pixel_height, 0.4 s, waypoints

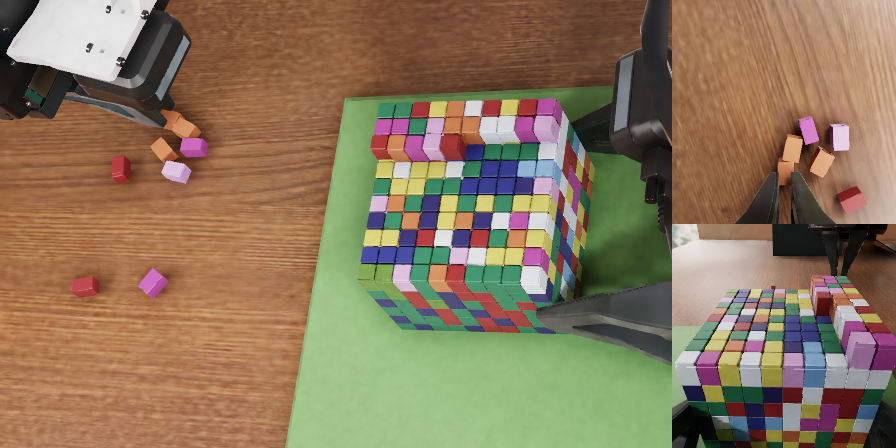R -151 670 336, -98 14 17, 17 0 99, 81. L -370 682 449, 31 94 -14, -43 0 -90, 7. Camera 698, -33 83 44, 93 37 0

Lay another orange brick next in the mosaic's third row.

R581226028500500500498 L111054056508500499494
